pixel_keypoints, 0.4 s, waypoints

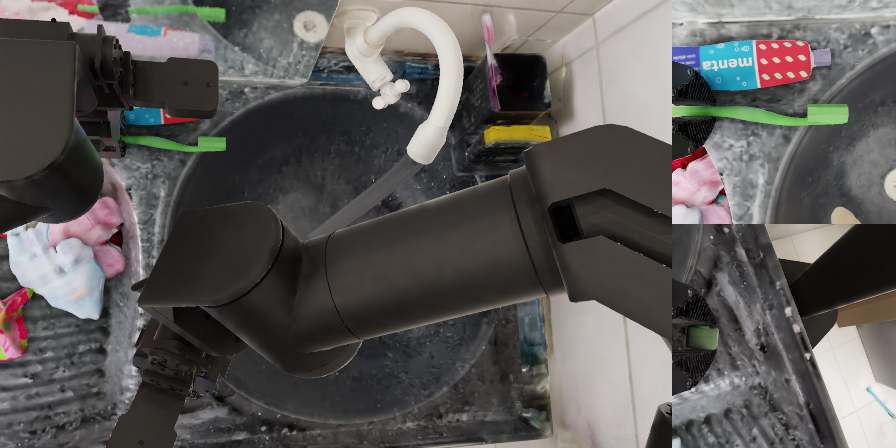R -182 180 660, -29 46 84, -92 -36 -12, 20. L -266 -104 692, -17 12 98, 3 99 -12, 8. Camera 726, 20 -13 -97

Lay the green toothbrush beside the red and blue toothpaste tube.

R349691500365747501318722498 L257324500280397499281348501
